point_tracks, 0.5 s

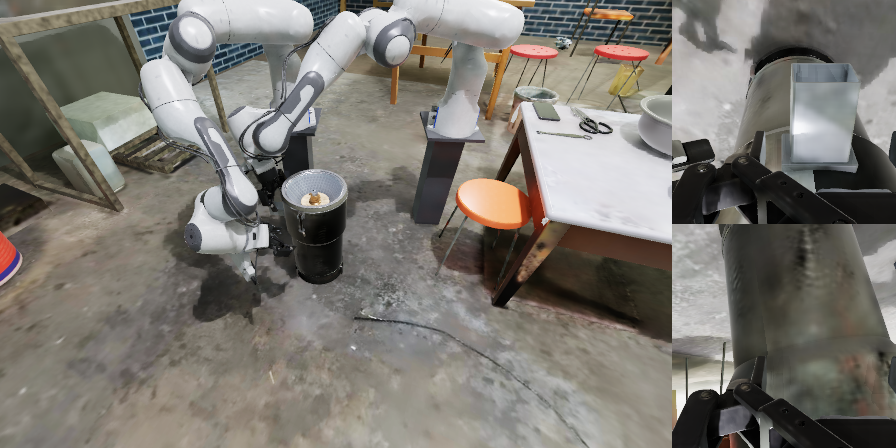R -165 49 1007, 53 5 84, -63 -65 44, 88. L -200 -74 1078, 28 75 60, 32 -66 68, 87. Camera 984, 0 -73 -69
0: (261.3, 238.1, 0.906)
1: (296.5, 249.3, 0.984)
2: (279.0, 228.2, 1.031)
10: (267.5, 175.8, 1.006)
11: (287.6, 194.9, 1.114)
12: (274.4, 213.0, 1.042)

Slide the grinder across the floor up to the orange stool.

0: (272.8, 241.0, 0.942)
1: (304.7, 250.9, 1.026)
2: (286.4, 230.4, 1.068)
10: (269.4, 183.5, 1.023)
11: (286.0, 205.0, 1.119)
12: (277.5, 216.7, 1.071)
